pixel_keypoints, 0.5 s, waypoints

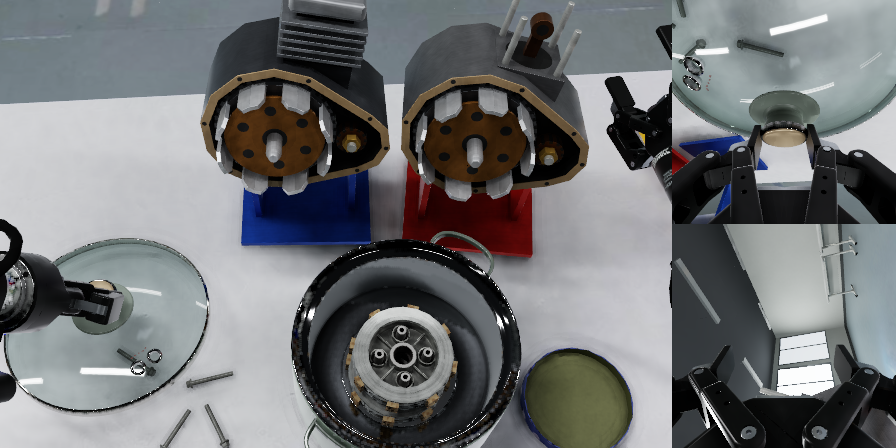R 318 -181 821, -32 -89 31, -27 40 87, 87. L -265 79 856, 23 11 97, -94 -23 25, 45. Camera 902, 0 -46 -89

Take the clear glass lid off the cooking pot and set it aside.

L196537559243522546259527562
